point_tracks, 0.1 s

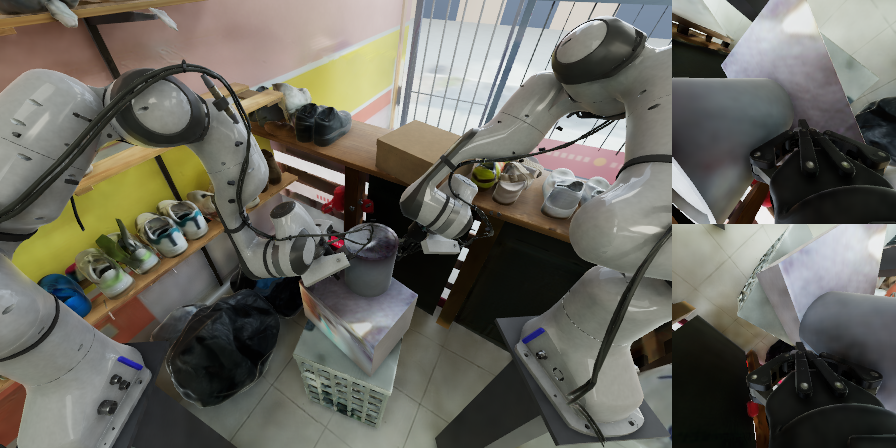R 212 111 978, -39 66 64, -88 -6 -48, 0. L 3 169 930, 38 60 70, -88 46 8, 0. Camera 624, -2 -73 -69
0: (418.5, 234.4, 0.901)
1: (400.4, 256.7, 0.983)
2: (395.9, 256.7, 0.974)
10: (321.3, 256.8, 0.846)
11: (334.1, 277.4, 0.931)
12: (339.6, 274.6, 0.929)

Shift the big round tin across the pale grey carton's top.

0: (411.9, 234.2, 0.890)
1: (393.3, 257.2, 0.970)
2: (388.7, 257.1, 0.959)
10: (328.0, 252.0, 0.838)
11: (341.9, 272.2, 0.923)
12: (347.3, 269.2, 0.921)
